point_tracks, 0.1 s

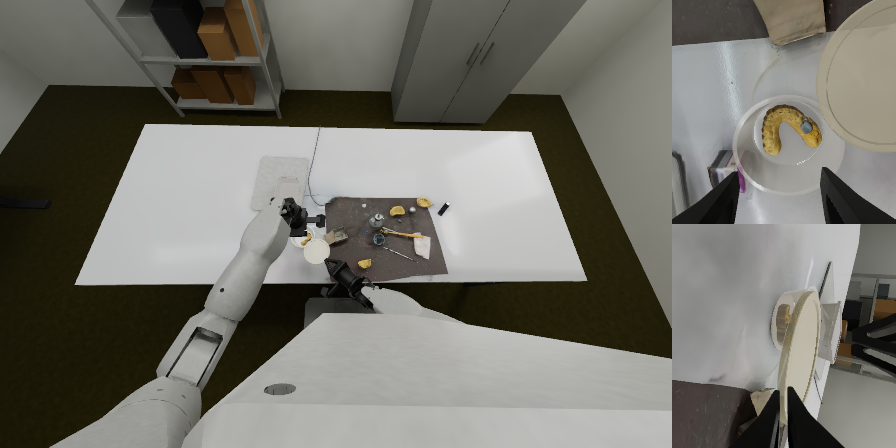R -33 145 825, -67 -44 60, -30 -58 -76, 5. L -130 21 833, 13 33 93, -2 94 -34, 49. Base. Head 0 69. Camera 893, 0 -35 -94
0: (349.5, 279.3, 0.753)
1: (328.7, 262.5, 0.834)
2: (326.6, 259.6, 0.815)
10: (293.3, 218.3, 0.721)
11: (302.5, 237.7, 0.822)
12: (303.7, 221.1, 0.845)
base: (0.000, 0.000, 0.000)
head: (0.000, 1.205)

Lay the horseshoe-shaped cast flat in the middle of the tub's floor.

0: (346.8, 275.0, 0.762)
1: (326.3, 258.5, 0.841)
2: (324.6, 256.2, 0.826)
10: (291.5, 217.8, 0.716)
11: (301.2, 237.3, 0.817)
12: (302.3, 220.4, 0.840)
